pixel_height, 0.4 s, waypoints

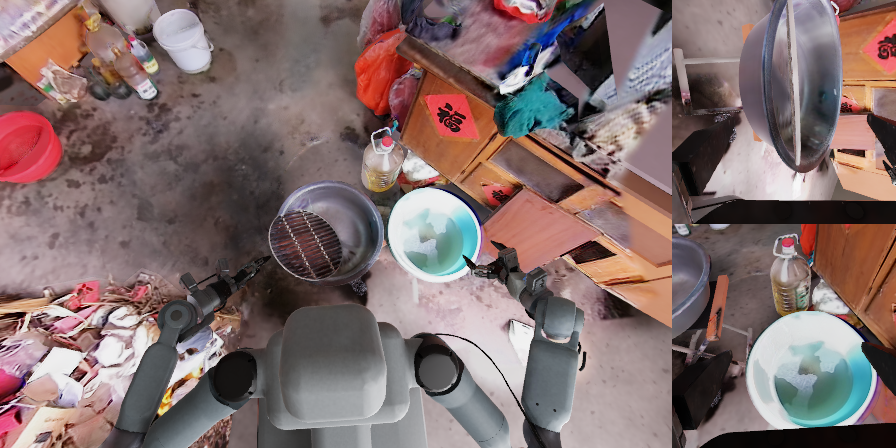R 422 1038 265, -35 59 73, 90 1 43, 101. L -231 1065 225, 61 52 60, 49 -84 23, 101. Camera 1569, -1 95 31, 100 1 0

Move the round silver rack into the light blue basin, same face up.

L267265502497500499500
